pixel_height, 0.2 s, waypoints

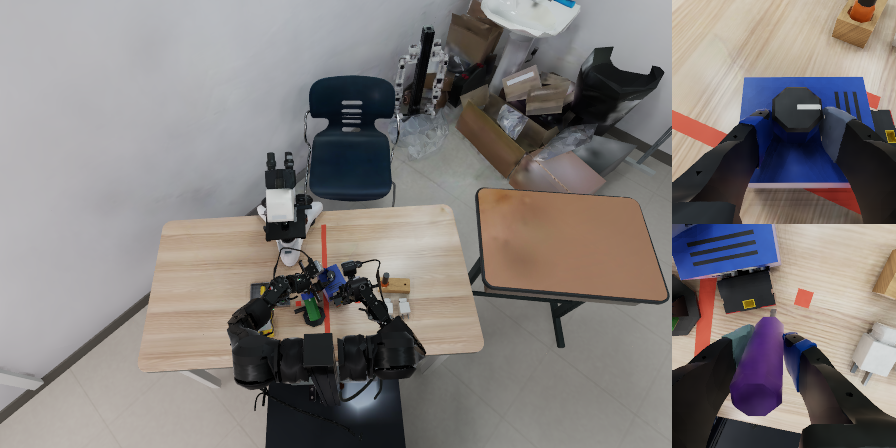R 29 1255 461, -10 96 28, 96 2 28, 19. L -47 1286 539, 79 47 39, 44 0 -90, 30. Camera 1380, -2 86 50, 100 2 0

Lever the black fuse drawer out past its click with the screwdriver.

R359291132500502500481 L330276093500500500470
